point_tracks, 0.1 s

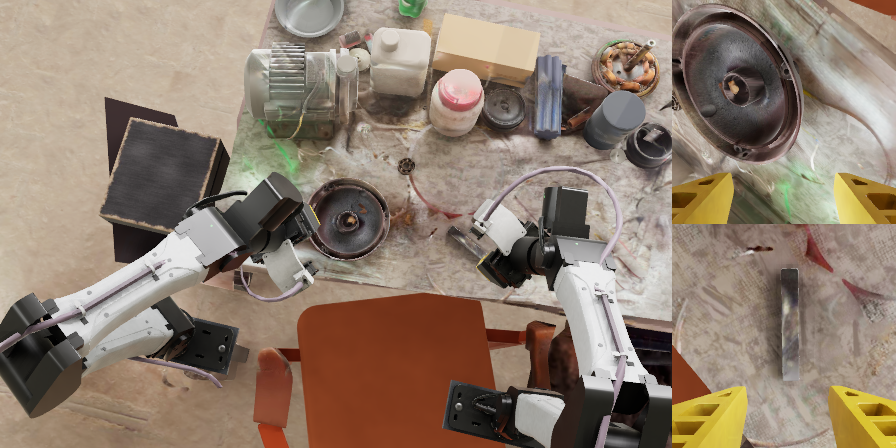R 268 47 1063, -29 -1 96, 66 -73 19, 42. L -68 12 1035, 38 -2 92, -79 50 34, 50. Camera 1114, 0 -24 -97
0: (538.6, 256.1, 0.948)
1: (484.5, 265.8, 1.057)
2: (507.1, 238.5, 1.069)
10: (257.4, 233.9, 0.924)
11: (277.7, 242.1, 1.047)
12: (310.8, 220.8, 1.023)

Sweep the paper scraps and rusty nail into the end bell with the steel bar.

0: (539.6, 254.9, 0.944)
1: (484.2, 263.1, 1.052)
2: (507.0, 235.6, 1.064)
10: (257.7, 235.1, 0.923)
11: (278.4, 246.5, 1.044)
12: (312.1, 225.3, 1.021)
